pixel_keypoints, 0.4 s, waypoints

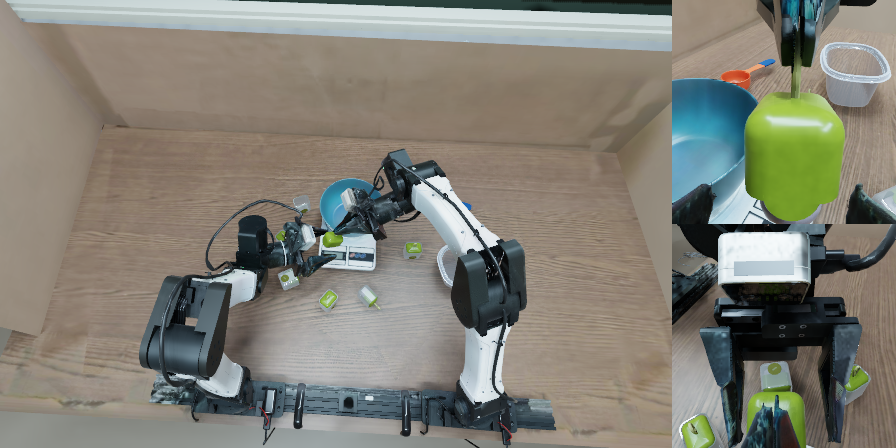R 7 14 801, -87 43 23, -30 -84 45, 3. L -21 49 860, 93 -16 33, 31 84 -45, 61. Camera 928, 0 -46 -89

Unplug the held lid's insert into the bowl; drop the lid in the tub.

R552474500504514502502505498 L441546496496556492486508496
